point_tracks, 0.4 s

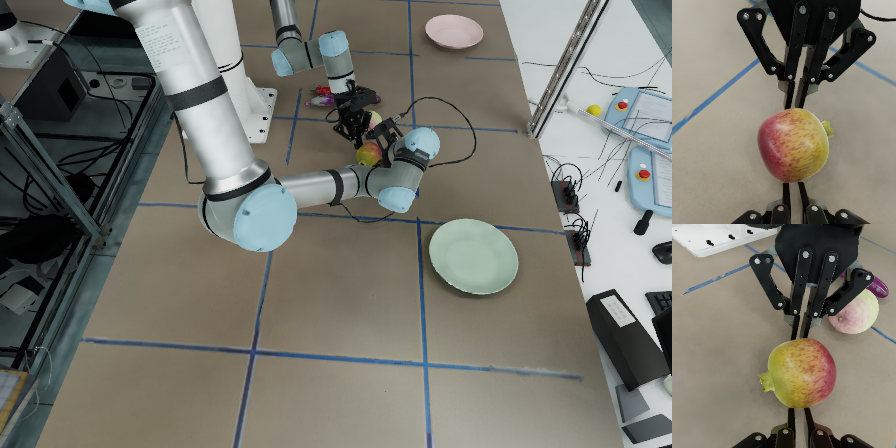R 128 -171 1289, -22 3 97, 80 -56 20, 12. L 69 -242 1338, 25 81 52, -81 48 -35, 11. Camera 1001, 1 -58 -82
0: (393.8, 158.7, 1.172)
1: (375.3, 168.8, 1.286)
2: (383.8, 163.0, 1.293)
10: (349.2, 107.2, 1.275)
11: (354.5, 146.8, 1.333)
12: (362.6, 142.5, 1.343)

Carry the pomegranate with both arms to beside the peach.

0: (393.2, 159.1, 1.179)
1: (374.7, 169.0, 1.292)
2: (383.1, 163.2, 1.299)
10: (349.4, 108.5, 1.275)
11: (354.8, 148.1, 1.332)
12: (363.1, 143.8, 1.343)
